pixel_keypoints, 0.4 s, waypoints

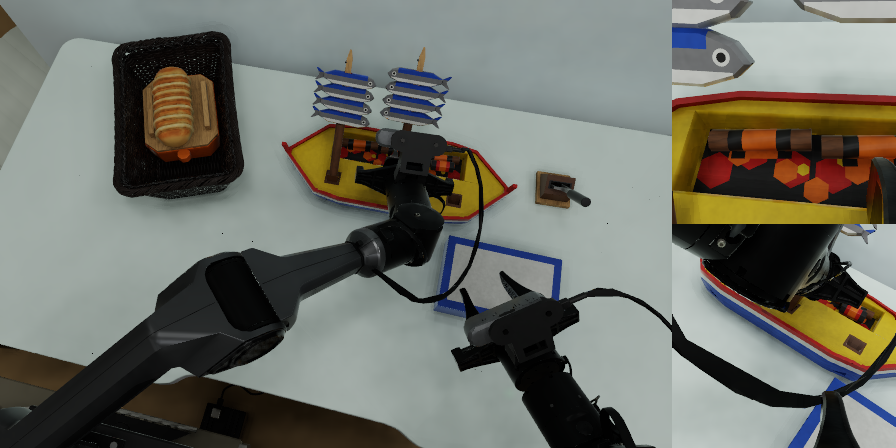R 184 82 644, -24 -61 75, 91 -40 -4, 45. L 103 -104 834, 3 -56 83, 99 13 5, 14. Camera 823, 0 -37 -93

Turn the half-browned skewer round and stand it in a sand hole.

R723652419621538367667514423 L560397422579350427566345433
